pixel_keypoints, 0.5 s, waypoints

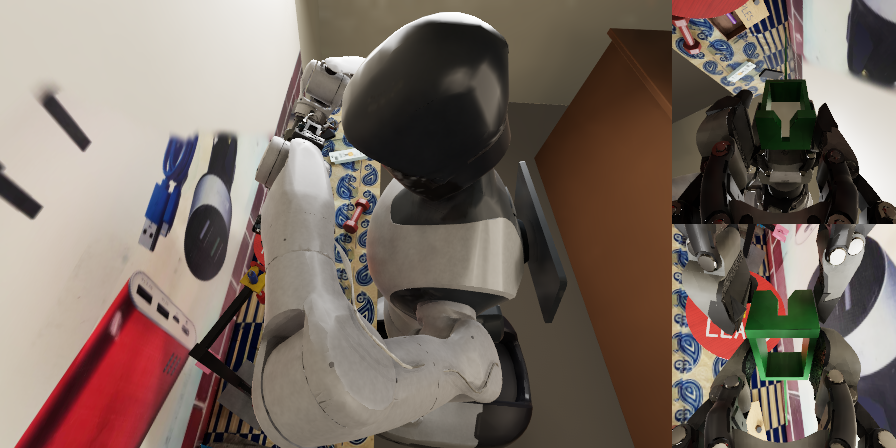R -128 -107 793, -41 91 2, -89 -40 -23, 48. L -128 -90 764, -24 -2 97, -89 -39 -23, 48. Camera 1055, 0 -57 -82

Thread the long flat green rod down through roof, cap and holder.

R467364499452436493442429505 L449433500427429496462453503
